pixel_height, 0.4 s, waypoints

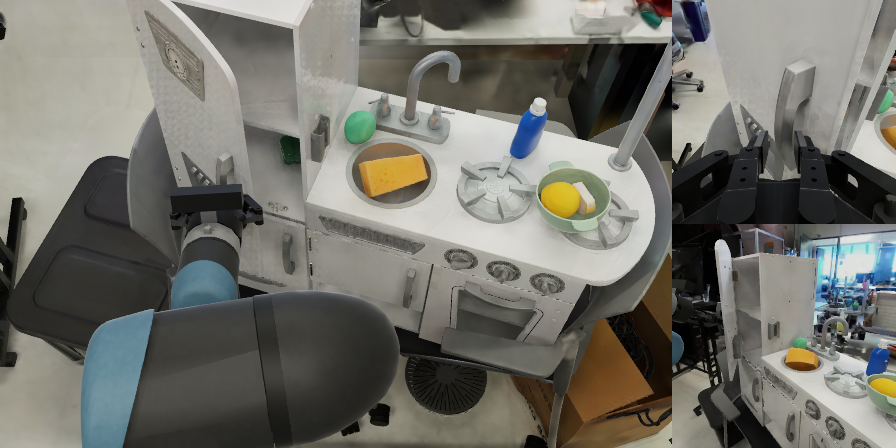R -173 896 675, -7 46 89, 100 0 7, 24. Camera 1138, 0 82 57, 100 0 0

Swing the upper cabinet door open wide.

R199202246500514500499
